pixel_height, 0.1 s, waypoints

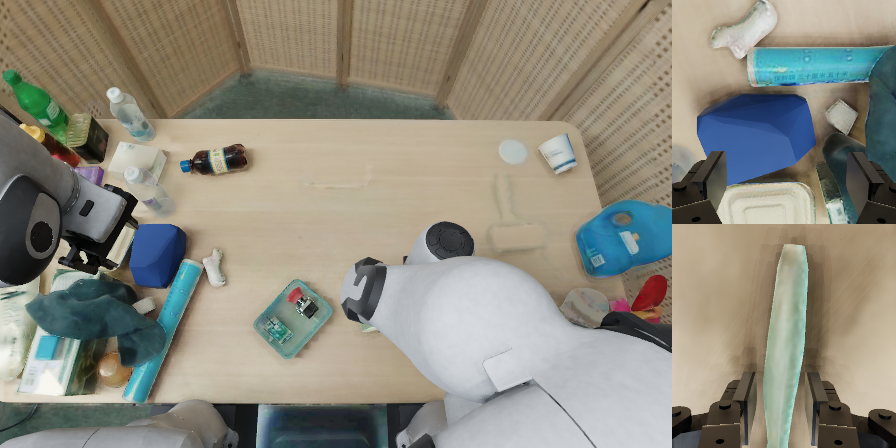R 168 856 170, 2 100 -3, 22 -3 -97, 26. L -367 639 214, 0 100 -1, -31 -1 -95, 63. Camera 884, 0 93 36, 100 0 0

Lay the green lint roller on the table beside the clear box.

R411292026501501501474 L120244246500500500499
